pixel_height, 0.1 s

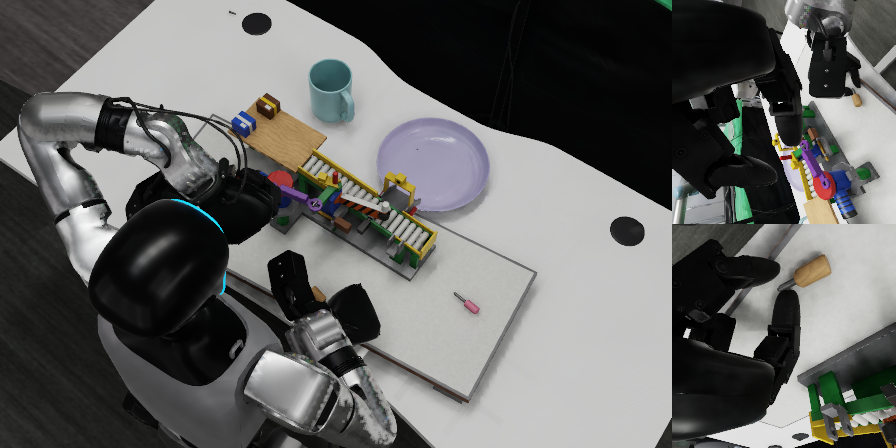R -10 1334 623, -33 87 37, 75 1 66, 14, tips -8 74 129, -7 98 127, -48 45 62. L -128 1101 690, 19 59 79, -38 -69 61, 25, tips 5 -72 131, 7 -101 130, -40 -46 63. Camera 1383, 0 86 50, 100 0 0

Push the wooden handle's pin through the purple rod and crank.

R328307048501501500497t500500500i500501500 L242194282500500500498t500499500i500501500
